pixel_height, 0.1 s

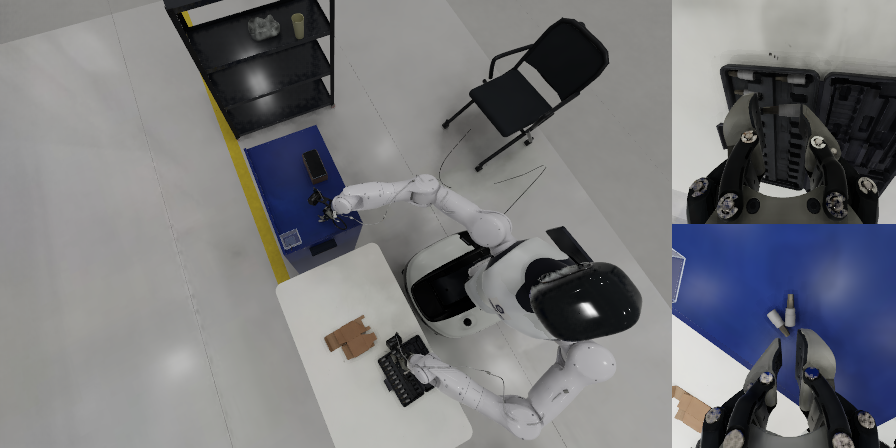R -46 1333 466, -40 92 2, 52 21 83, 13. L 288 1462 -180, -28 96 5, 84 22 50, 32. Camera 1531, 0 95 30, 100 0 0

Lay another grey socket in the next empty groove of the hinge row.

R325215199500501499499 L398358063498501500490
